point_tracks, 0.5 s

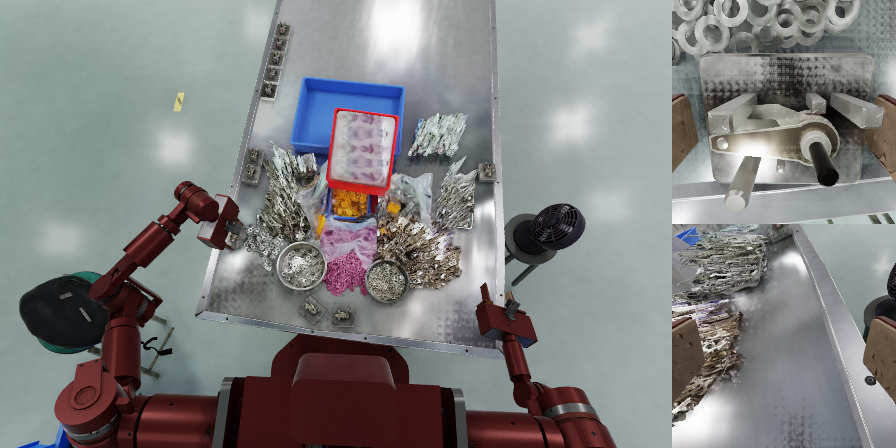R 448 191 1089, 6 -69 72, 93 31 22, 74. L -319 36 1222, 18 40 90, -29 89 -35, 74. Camera 1167, -1 -37 -93
0: (507.4, 330.9, 1.003)
1: (482.4, 288.0, 1.079)
2: (510.6, 297.1, 1.099)
10: (216.4, 219.7, 1.114)
11: (228.1, 249.4, 1.206)
12: (239.4, 222.2, 1.238)

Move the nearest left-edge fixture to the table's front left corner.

0: (508.2, 330.5, 1.001)
1: (483.1, 287.5, 1.077)
2: (511.3, 296.6, 1.097)
10: (216.7, 219.7, 1.114)
11: (231.5, 241.8, 1.215)
12: (236.7, 229.5, 1.229)
